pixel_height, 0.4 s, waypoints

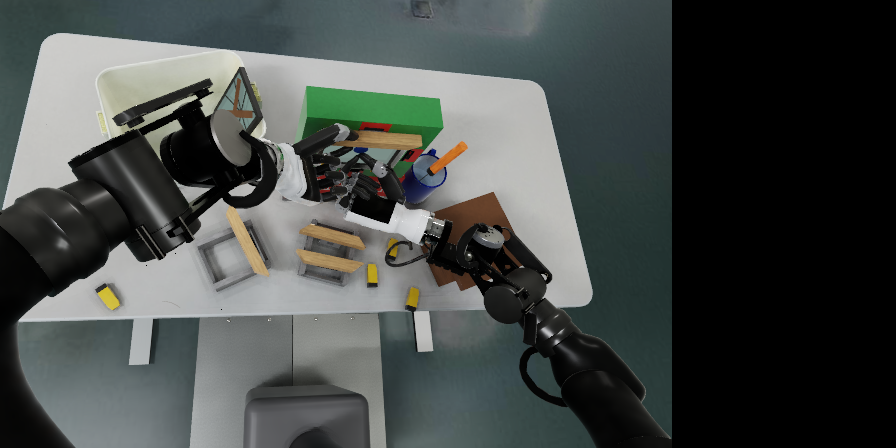R 151 570 315, -25 -19 95, -75 66 -6, 0, tips -61 130 171, -70 155 189, -67 123 143, -86 121 132, -107 126 124. L 125 502 297, 77 -3 64, 1 100 3, 29, tips 31 113 191, 33 178 200, 40 128 150, 61 130 141, 82 136 135. Camera 748, 19 93 31, 98 -20 0

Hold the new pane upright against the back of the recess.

R357160178500500499540t496490504i497518503 L352142245500500500512t500498500i500503500
